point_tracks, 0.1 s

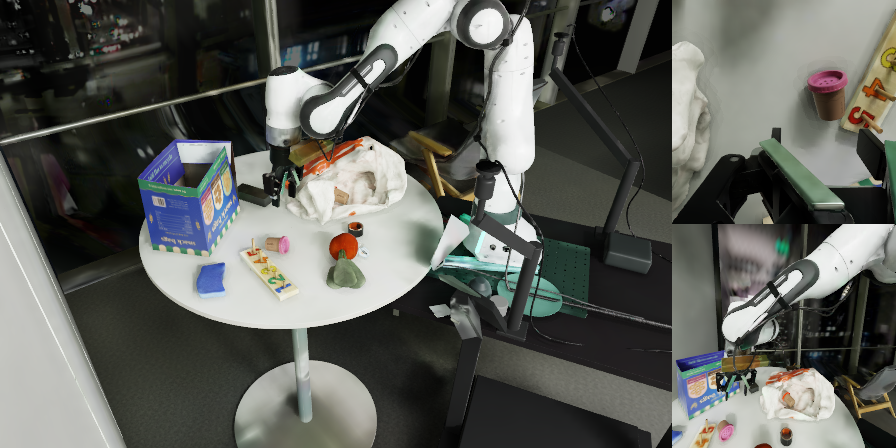R -140 -66 1350, -6 85 53, -57 41 -72, 63. Camera 873, -1 -82 -58
0: (284.3, 158.5, 1.286)
1: (293.7, 193.8, 1.379)
2: (273.9, 205.2, 1.320)

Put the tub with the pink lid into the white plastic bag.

0: (275.6, 168.5, 1.289)
1: (284.4, 204.2, 1.379)
2: (267.4, 216.1, 1.314)
